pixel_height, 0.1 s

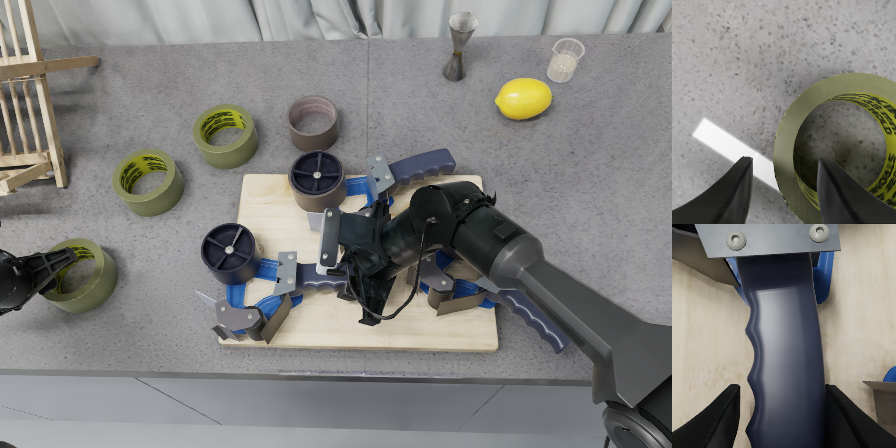R -30 663 273, -51 86 3, 11 3 99, 41. L -462 656 272, -19 92 34, 87 -1 49, 34. Camera 722, -6 88 47, 100 7 0

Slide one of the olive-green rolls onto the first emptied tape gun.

R347278059500500500484 L040285050501500501499
